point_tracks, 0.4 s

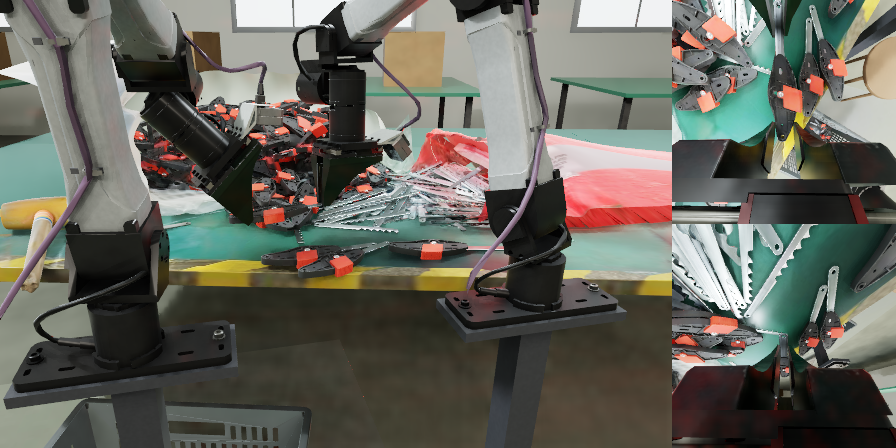R -14 -43 797, 0 96 28, 48 25 -84, 12. L -136 -19 732, 63 59 51, 45 26 -85, 29. Camera 316, 0 -93 -36
0: (327.4, 121.4, 0.763)
1: (323.0, 195.2, 0.811)
2: (332.2, 199.2, 0.784)
10: (180.6, 158.1, 0.671)
11: (249.3, 215.5, 0.712)
12: (239.7, 207.6, 0.753)

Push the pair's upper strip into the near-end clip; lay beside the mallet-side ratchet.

0: (322.5, 119.2, 0.759)
1: (321.1, 194.1, 0.802)
2: (327.0, 196.6, 0.786)
10: (180.6, 158.1, 0.670)
11: (246.9, 212.4, 0.723)
12: (242.9, 209.2, 0.740)
